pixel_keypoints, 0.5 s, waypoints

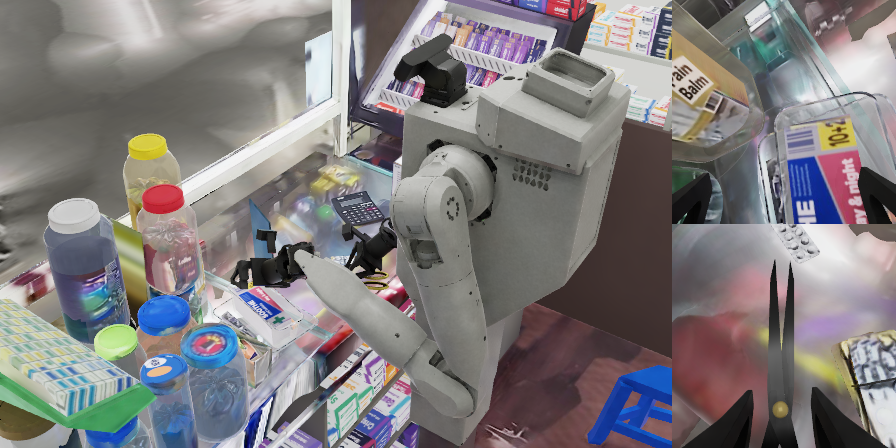R 37 123 2018, -68 59 44, 5 -56 83, 36. L -209 135 1838, -64 26 73, 76 5 65, 89. Camera 1275, 0 -83 -56

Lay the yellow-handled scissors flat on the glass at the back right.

R545542505513592504514569507
